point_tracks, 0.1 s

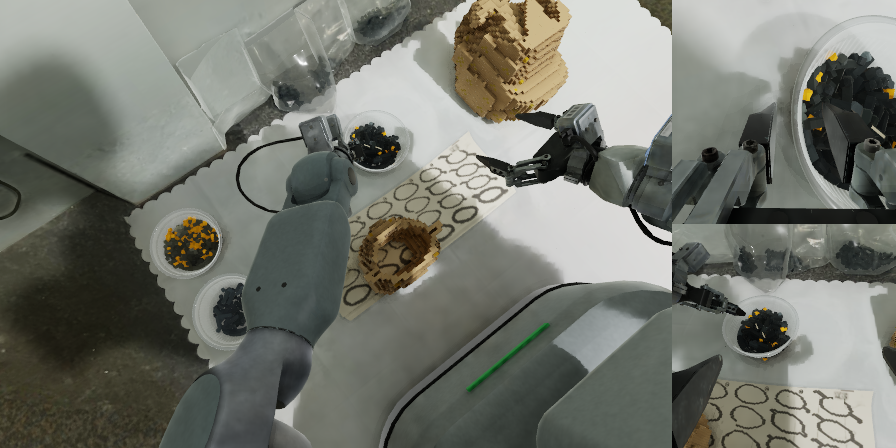R 261 -143 590, -58 -44 69, 71 -69 16, 101. L 23 -172 801, 14 -39 91, 93 -25 -26, 30. Camera 790, 0 -23 -97
0: (572.2, 158.8, 0.507)
1: (472.2, 160.4, 0.580)
2: (519.7, 112.1, 0.600)
10: (338.8, 158.4, 0.692)
11: (357.0, 142.8, 0.795)
12: (335.8, 149.8, 0.808)

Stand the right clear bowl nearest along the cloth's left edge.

10: (338.4, 158.4, 0.703)
11: (355.4, 143.4, 0.807)
12: (336.1, 149.7, 0.818)
